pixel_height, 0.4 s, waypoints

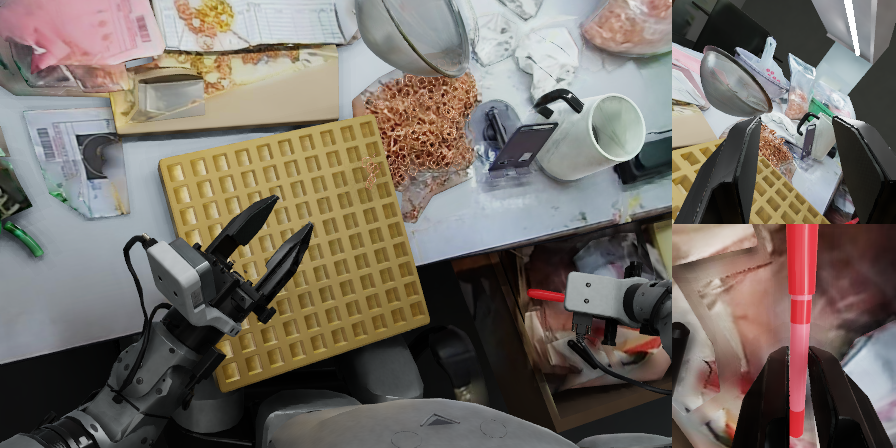R 611 760 -22, 6 100 -2, 18 1 98, 10. L 130 545 58, 62 -18 76, 56 -59 -59, 40. Camera 856, 31 95 10, 95 -31 0

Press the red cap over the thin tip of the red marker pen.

R582301088500500500490 L286219311500500500501
